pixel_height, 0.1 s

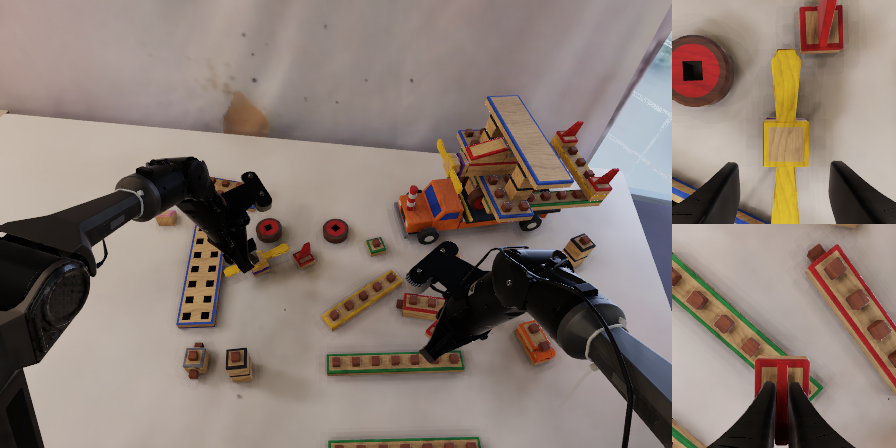R 160 608 278, -17 97 19, 74 0 68, 5. L -161 659 450, 24 96 14, 48 1 -87, 49. Camera 733, 0 79 61, 100 0 0

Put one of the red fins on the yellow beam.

R427314129500503499495 L245249074500500500501
